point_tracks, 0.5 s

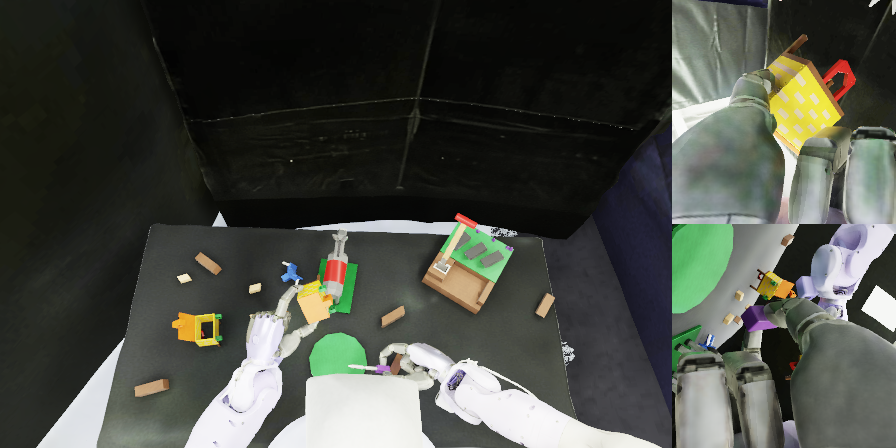R 114 349 1131, -87 38 30, 9 74 -66, 12, tips -36 -93 190, -34 -110 190, -18 -81 94, 4 -77 91, 19 -89 78. L -68 186 1077, 74 -50 45, -46 -86 -20, 66, tips -52 65 198, -52 145 197, -19 77 97, 5 76 97, 19 85 80. Camera 1285, 1 -48 -88
0: (430.3, 354.4, 1.094)
1: (382.5, 362.7, 1.141)
2: (384.6, 375.4, 1.120)
3: (-0.036, -0.093, 0.190)
4: (-0.034, -0.110, 0.190)
5: (-0.018, -0.081, 0.094)
6: (0.004, -0.077, 0.091)
7: (0.019, -0.089, 0.078)
10: (263.6, 337.0, 1.023)
11: (297.1, 289.5, 1.068)
12: (314.9, 320.7, 1.085)
13: (-0.052, 0.065, 0.198)
14: (-0.052, 0.145, 0.197)
15: (-0.019, 0.077, 0.097)
16: (0.005, 0.076, 0.097)
17: (0.019, 0.085, 0.080)

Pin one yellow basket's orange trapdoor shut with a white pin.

0: (406.0, 351.9, 1.108)
1: (354.9, 352.6, 1.114)
2: (355.6, 358.3, 1.096)
10: (263.6, 337.0, 1.023)
11: (298.9, 292.7, 1.070)
12: (313.0, 317.4, 1.083)
